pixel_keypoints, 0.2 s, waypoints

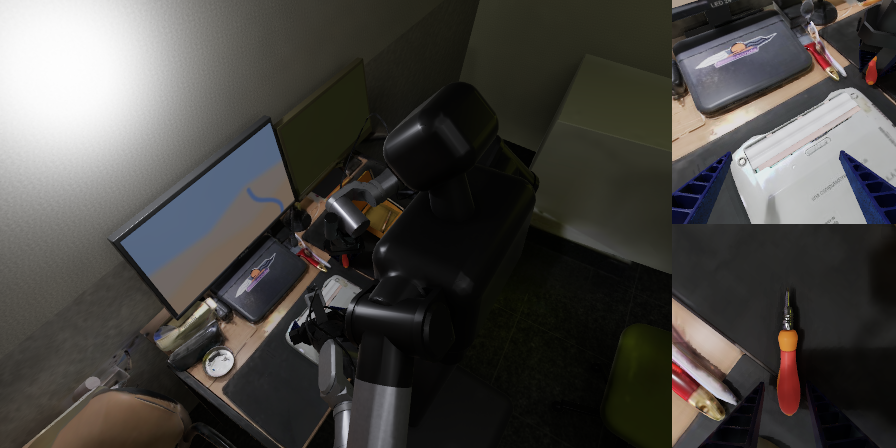R 27 113 1349, -2 44 90, 99 -9 7, 39. L -59 247 1112, -32 -18 93, 91 -32 25, 102. Camera 1153, -1 -62 -79

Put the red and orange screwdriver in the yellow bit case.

R511532502505553503512553501 L491664500500622501456650499
